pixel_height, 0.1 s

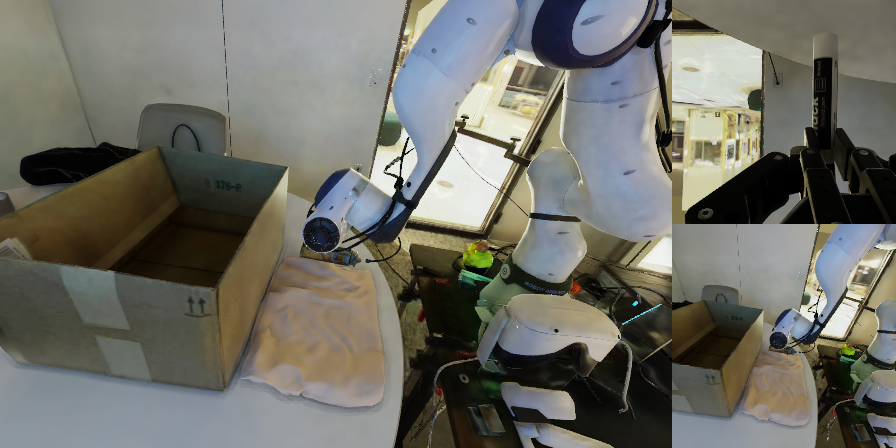R 51 419 723, 11 40 91, -99 -1 12, 17. Camera 541, 8 52 85, 99 -14 0

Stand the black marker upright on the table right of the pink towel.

R329220097504507498484
